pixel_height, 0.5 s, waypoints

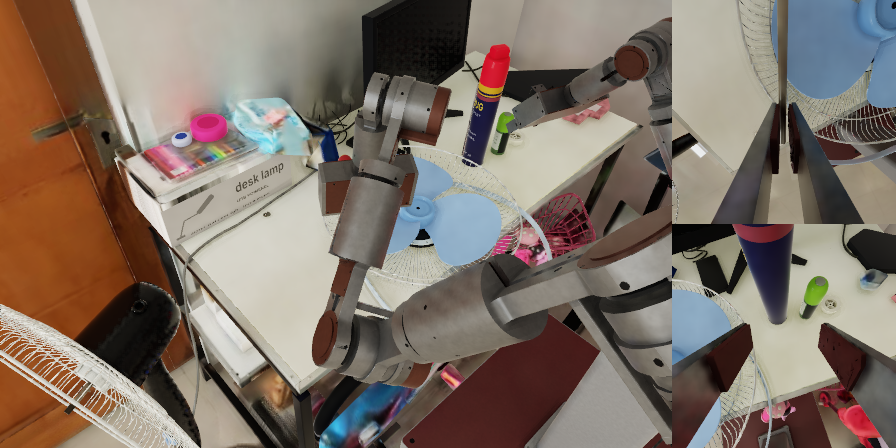R 400 644 936, -25 79 56, 92 1 40, 56. L 45 673 655, -3 99 14, 99 0 16, 6. Camera 816, 0 71 70, 100 0 0

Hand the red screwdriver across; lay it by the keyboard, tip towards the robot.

R485102250462530489501 L446190160515509502494
